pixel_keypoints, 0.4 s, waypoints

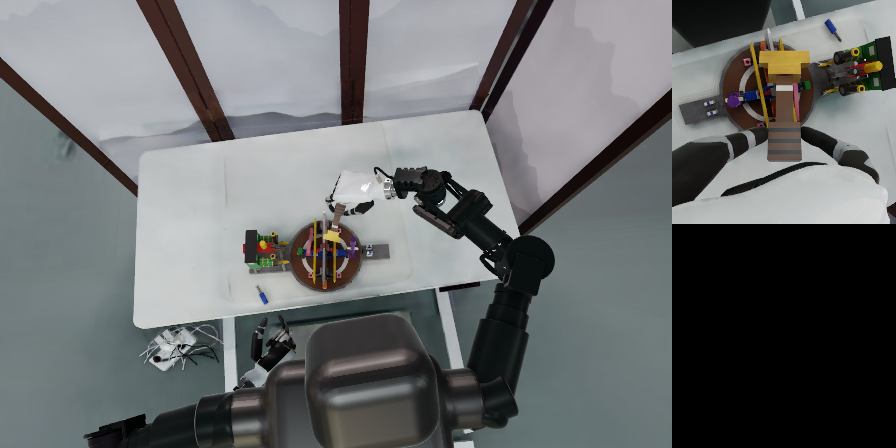R 8 -30 1031, -27 57 77, -96 -26 -15, 23, tips -30 131 183, -35 171 191, -34 130 137, -57 133 135, -75 133 133. L -164 245 1072, -22 -94 25, 77 -1 64, 33, tips 49 125 183, 55 174 190, 48 129 136, 70 130 131, 89 132 128. Camera 1244, -2 -36 -93

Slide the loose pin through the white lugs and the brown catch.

R518435500508483498499481502t500499500 L448713488443642504428647514t500500500i500500500r500500500
